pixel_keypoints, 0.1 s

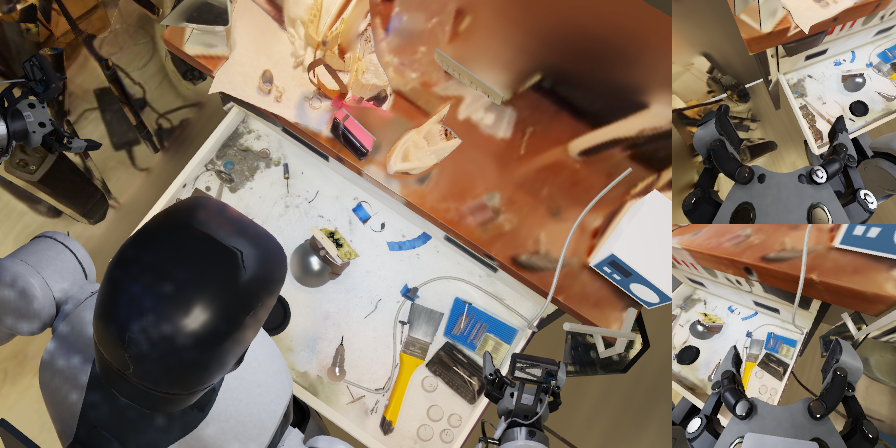R 304 220 1368, 13 -72 68, 98 18 0, 113. L -425 -186 1412, 71 -26 66, 52 81 -25, 121. Camera 1659, 0 -28 -96

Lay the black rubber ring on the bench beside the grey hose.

R669776512626679516701695518
